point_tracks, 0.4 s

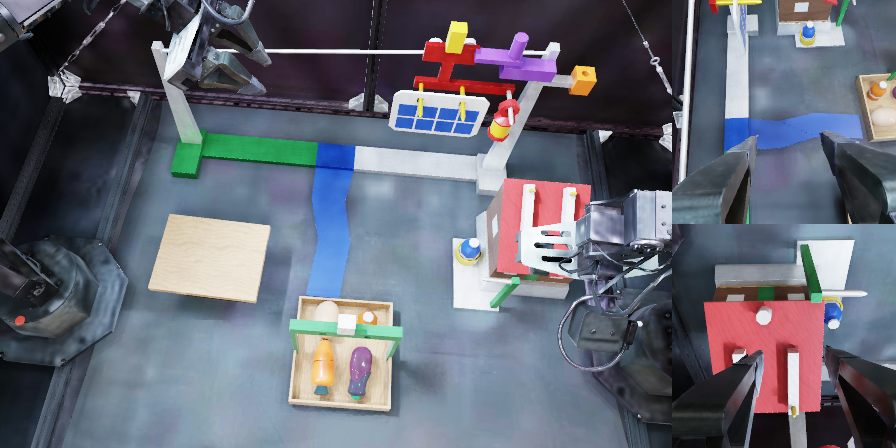R 283 51 698, 0 25 97, -100 -8 2, 39. L -95 -190 673, 74 36 56, -8 89 -46, 41. Camera 838, 2 -44 -90
0: (596.6, 243.0, 0.582)
1: (576.0, 264.9, 0.698)
2: (530.4, 261.5, 0.699)
10: (172.6, 18.2, 0.605)
11: (256.5, 91.8, 0.659)
12: (263.5, 55.1, 0.687)

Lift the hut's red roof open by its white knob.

0: (607.4, 250.3, 0.617)
1: (586.1, 266.4, 0.734)
2: (541.8, 262.8, 0.735)
10: (172.6, 18.3, 0.605)
11: (256.5, 91.9, 0.659)
12: (263.5, 55.0, 0.687)
